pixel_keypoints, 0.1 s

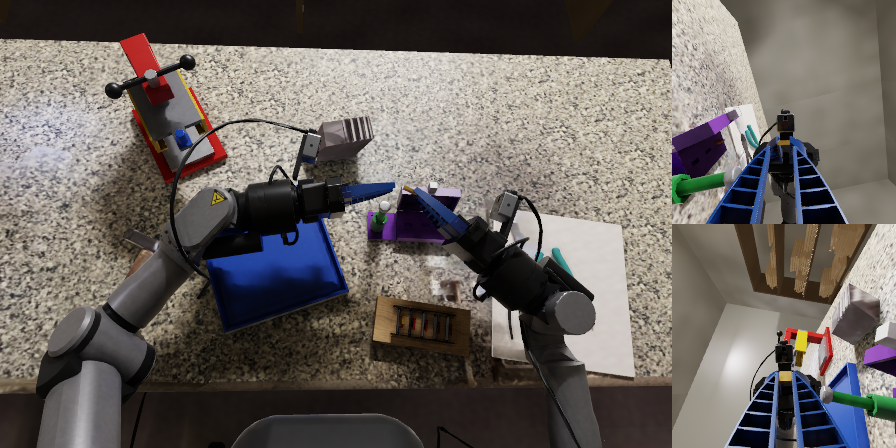R 136 -44 765, -73 -68 7, -4 14 99, 13. L 83 -56 767, 99 -16 5, 3 -14 -99, 22. Camera 848, 6 -34 -94

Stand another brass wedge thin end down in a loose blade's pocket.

R636534500584457503580463497 L490464498563443495558452502
